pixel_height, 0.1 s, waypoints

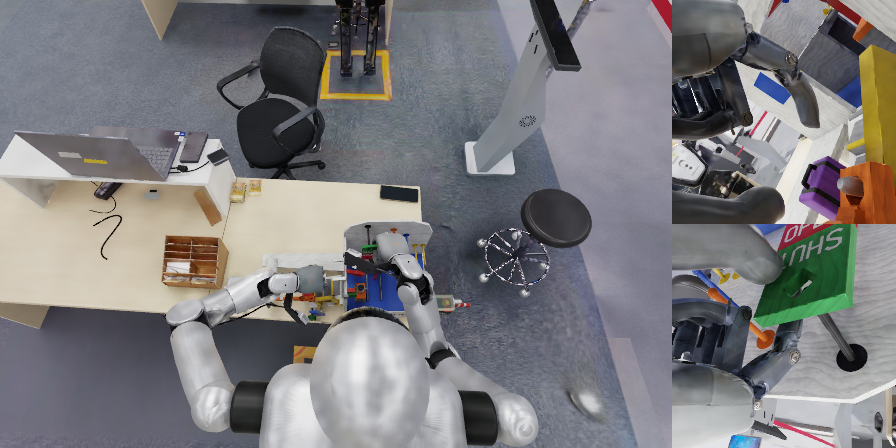R 103 1036 469, -19 97 16, -7 -18 98, 6, tips 41 134 91, 40 145 114, 15 109 55, -1 115 59, -24 114 57. L -84 1181 410, 6 83 55, -100 5 3, 45, tips 43 -116 99, 45 -158 130, 17 -105 64, 1 -110 63, -23 -110 63. Camera 1316, -1 88 47, 100 1 0

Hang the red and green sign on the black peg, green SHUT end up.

R374248279500500500494t501499502i500500500 L316283135500500501504t500500499i500501500
